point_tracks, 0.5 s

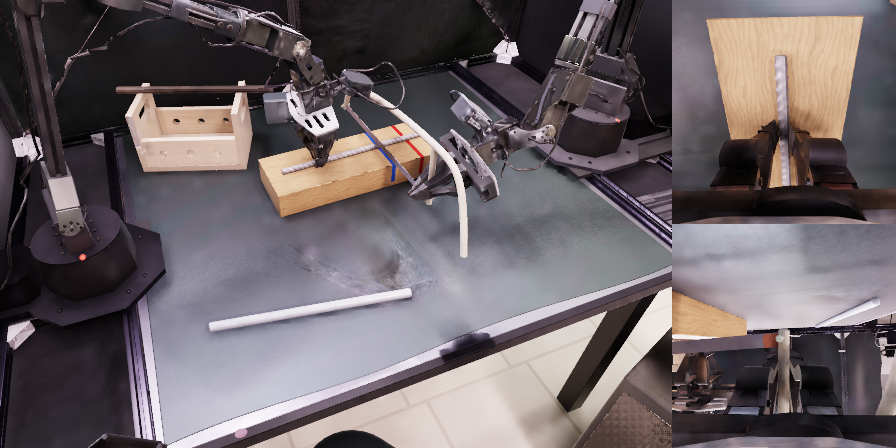R 130 -51 808, -90 44 5, 27 63 -73, 1. L -32 -120 912, 14 69 71, -38 -63 68, 9. Camera 596, -1 -73 -68
0: (483.1, 159.5, 0.802)
1: (413.3, 188.6, 0.816)
2: (418.3, 196.3, 0.801)
10: (307.0, 102.3, 0.827)
11: (315.9, 154.5, 0.922)
12: (321.6, 163.1, 0.902)

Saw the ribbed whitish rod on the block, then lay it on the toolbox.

0: (443.5, 119.3, 0.876)
1: (379.8, 145.8, 0.890)
2: (383.2, 151.2, 0.875)
10: (307.9, 103.1, 0.831)
11: (317.9, 156.1, 0.924)
12: (321.8, 161.9, 0.910)
